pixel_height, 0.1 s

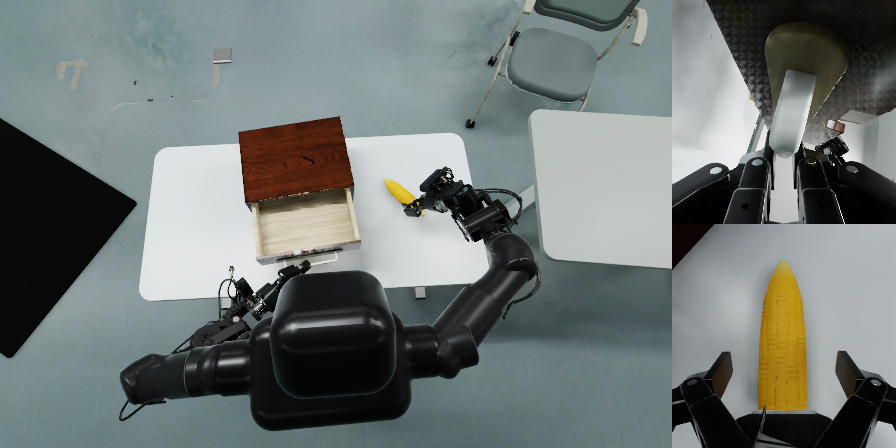R 242 1125 467, -40 82 42, 72 0 70, 87. L -103 1048 215, 71 14 68, -5 -97 25, 14. Camera 1193, -1 95 31, 100 1 0

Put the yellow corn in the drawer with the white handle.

R408198041500500500500 L306266145500500500486
